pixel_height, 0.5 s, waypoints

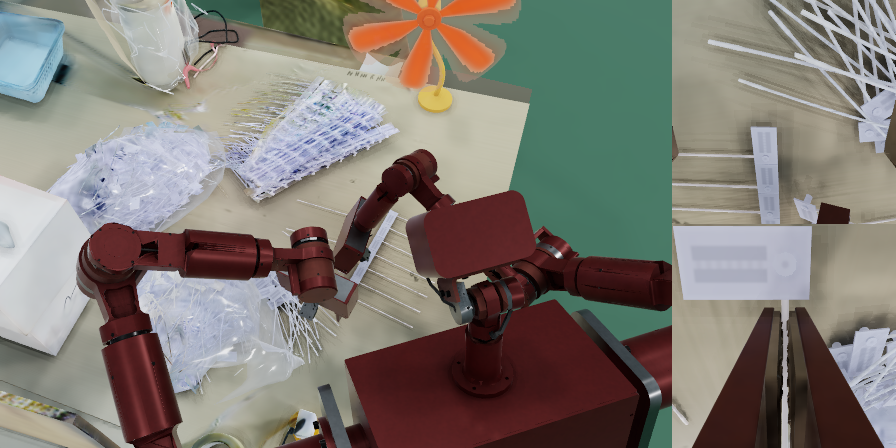R -7 1115 634, -41 91 -7, -26 -19 -95, 1. L -29 1065 507, 4 100 9, -89 0 46, 74. Camera 1161, 0 84 55, 100 0 0

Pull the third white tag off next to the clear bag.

R329265030499502500499 L321305096500500500501
